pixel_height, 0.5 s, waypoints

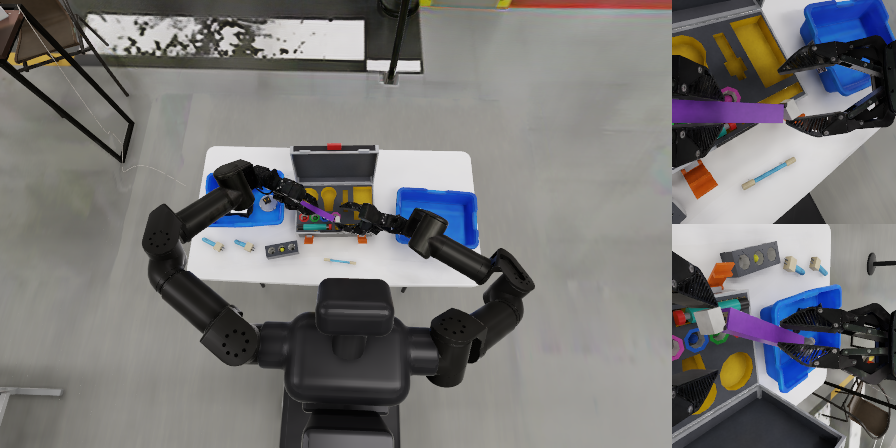R 11 1125 403, -77 55 34, 28 -18 94, 56. L -87 1105 425, 56 82 -11, -46 20 -87, 20. Camera 1330, 0 95 32, 100 0 0

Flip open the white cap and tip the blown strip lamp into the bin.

R345211210501504501499 L313209224499499501487
